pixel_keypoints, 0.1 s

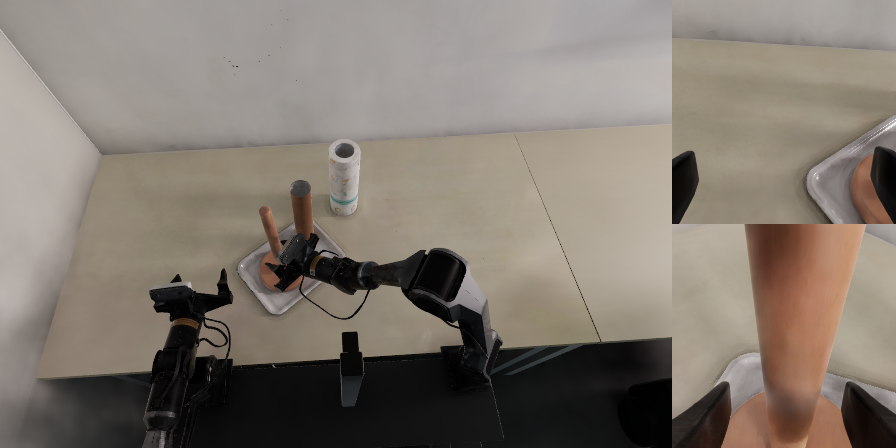R -147 79 982, -77 -16 62, 50 -75 43, 65. L -309 124 883, -6 -61 79, 99 -12 -2, 100. Camera 1003, -2 -50 -87

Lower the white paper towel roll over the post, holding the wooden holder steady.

R485566485436578477462522493 L353644500
